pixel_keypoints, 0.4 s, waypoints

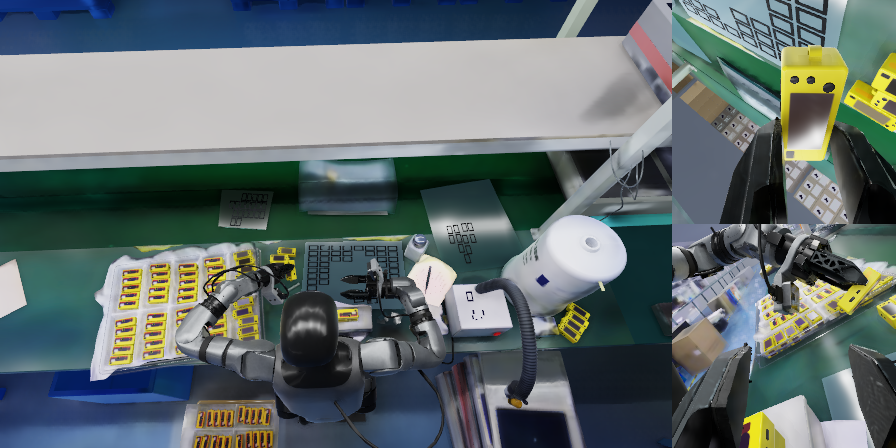R 24 182 1073, -100 -2 0, 1 -52 85, 54. L -149 134 1154, 58 -19 79, -77 20 61, 25. Camera 1176, 0 -49 -87

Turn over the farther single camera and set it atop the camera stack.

R535590527497585507496570522 L428590497459554460462553468
